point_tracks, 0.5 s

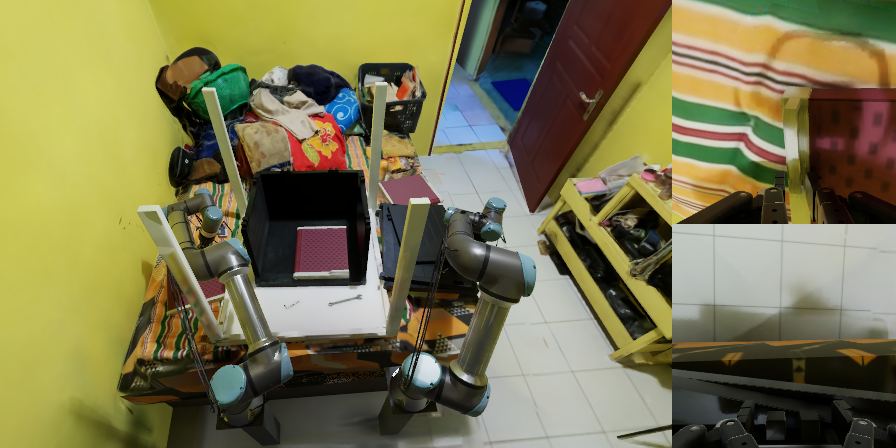R 635 143 1558, -7 73 68, 10 69 -72, 66. L -666 127 1639, -46 54 70, 26 84 -48, 21. Camera 1328, 0 -65 -76
0: (479.9, 236.5, 1.476)
1: (467.0, 247.6, 1.589)
2: (474.2, 261.4, 1.527)
10: (206.5, 237.0, 1.555)
11: (202.3, 253.1, 1.630)
12: (201.7, 245.9, 1.649)

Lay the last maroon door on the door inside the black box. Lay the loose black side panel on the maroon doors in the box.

0: (479.5, 236.3, 1.476)
1: (466.8, 247.7, 1.588)
2: (473.7, 260.8, 1.529)
10: (206.5, 236.8, 1.554)
11: (202.2, 252.7, 1.629)
12: (201.7, 245.8, 1.648)
